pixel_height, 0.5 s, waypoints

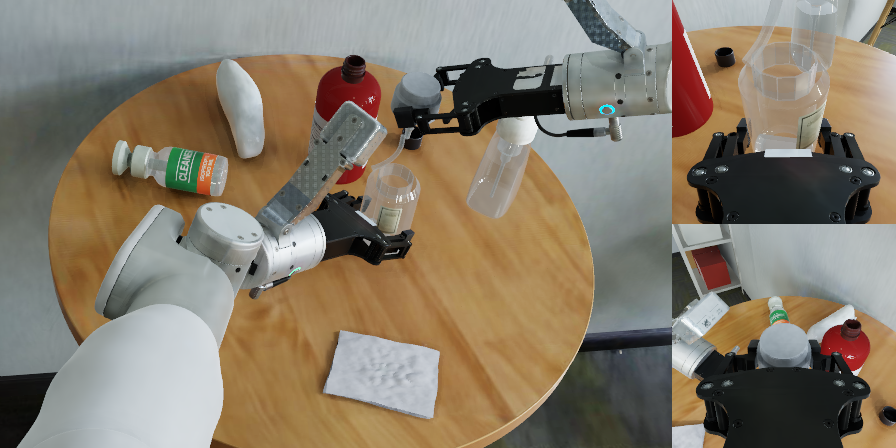R 149 517 652, -85 45 27, 31 1 95, 43. L 138 679 646, 63 43 64, 71 0 -70, 55. Camera 717, 10 73 68, 99 -13 0

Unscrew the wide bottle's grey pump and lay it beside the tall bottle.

R434092213500497494457 L379222038500500500514
